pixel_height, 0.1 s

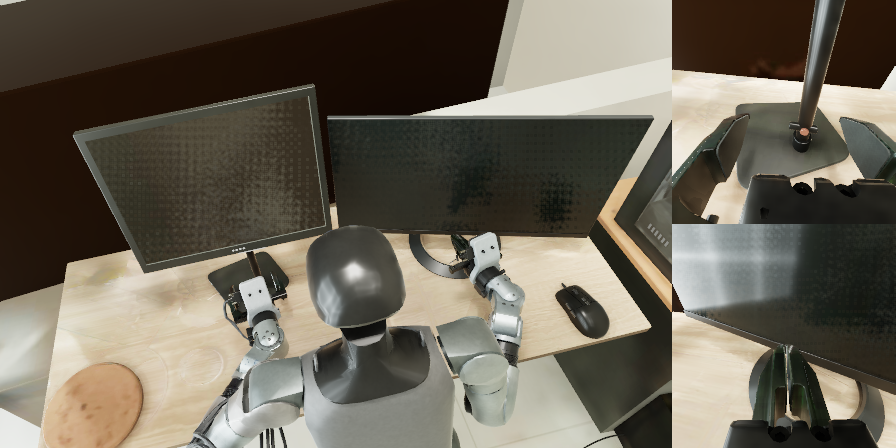R 199 820 592, -41 8 91, 91 1 41, 0. L -232 858 527, -34 19 92, 94 0 34, 82. Camera 927, -5 78 62, 100 7 0

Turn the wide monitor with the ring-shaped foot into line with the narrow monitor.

R473241105501504500500 L254283069500500500499
